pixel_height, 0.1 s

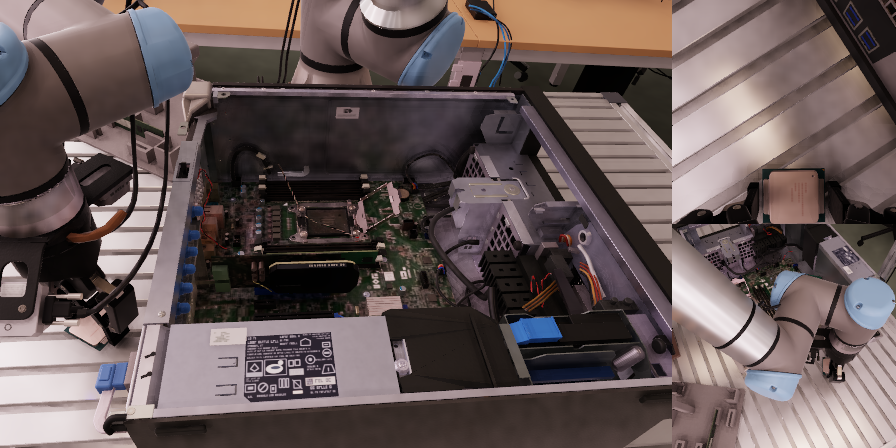R -233 472 293, 0 100 0, 89 0 -45, 60. Camera 483, 5 71 70, 100 -8 0

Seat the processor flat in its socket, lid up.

R095321011500500500459
